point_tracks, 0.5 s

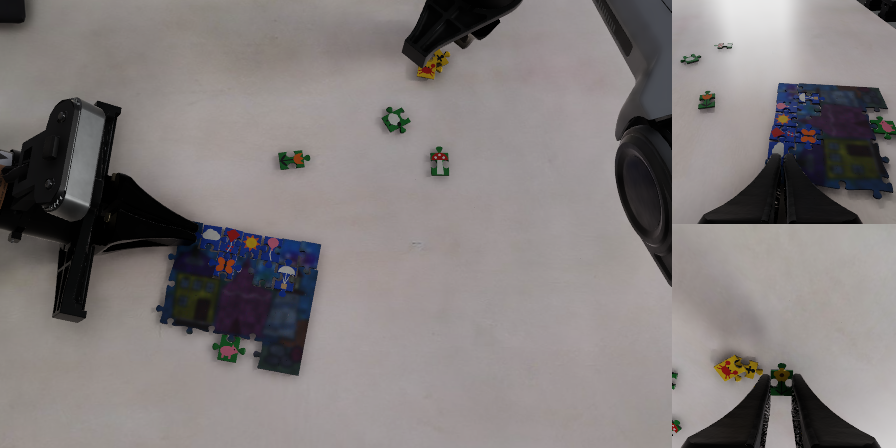R 103 -160 900, -7 30 95, 65 -71 27, 13. L -120 6 855, 87 24 43, -9 94 -33, 1. Camera 831, 6 -31 -95
0: (496.3, -57.2, 0.786)
1: (452.7, 37.2, 0.896)
2: (478.3, 10.1, 0.905)
10: (20.0, 192.0, 0.803)
11: (175.2, 245.2, 0.851)
12: (179.1, 218.6, 0.858)

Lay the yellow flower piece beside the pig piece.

0: (428.5, 14.6, 0.752)
1: (391.5, 100.2, 0.862)
2: (420.5, 81.7, 0.869)
10: (20.0, 192.0, 0.803)
11: (175.2, 245.1, 0.851)
12: (179.1, 218.8, 0.858)
